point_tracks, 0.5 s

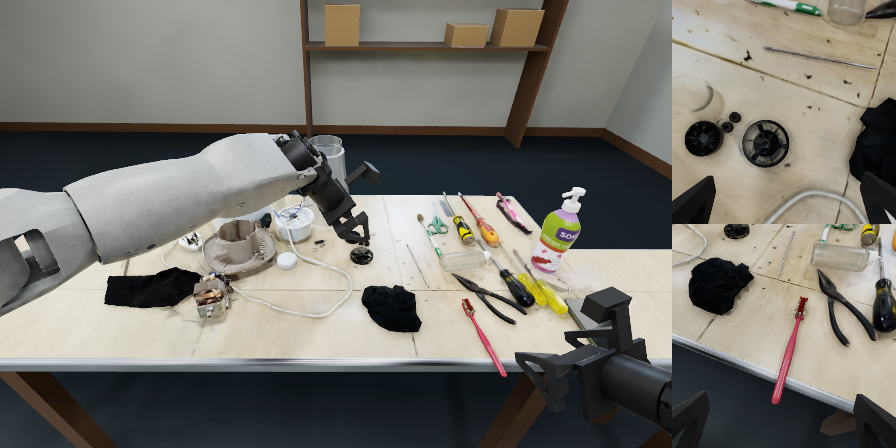R 301 177 470, -28 -2 96, 94 -20 27, 89. L 42 3 709, 54 55 64, 33 56 -76, 89. Base. Camera 537, 0 -81 -58
0: (649.3, 392.4, 0.355)
1: (518.1, 361.5, 0.455)
2: (577.0, 337.9, 0.485)
10: (323.8, 190.8, 0.633)
11: (365.8, 240.4, 0.668)
12: (346.3, 211.7, 0.751)
base: (0.000, 0.000, 0.000)

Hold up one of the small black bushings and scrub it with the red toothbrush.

0: (649.3, 392.3, 0.355)
1: (518.1, 361.5, 0.455)
2: (577.1, 337.9, 0.485)
10: (323.9, 190.9, 0.633)
11: (365.8, 240.5, 0.668)
12: (346.4, 211.8, 0.751)
base: (0.022, 0.011, 0.000)
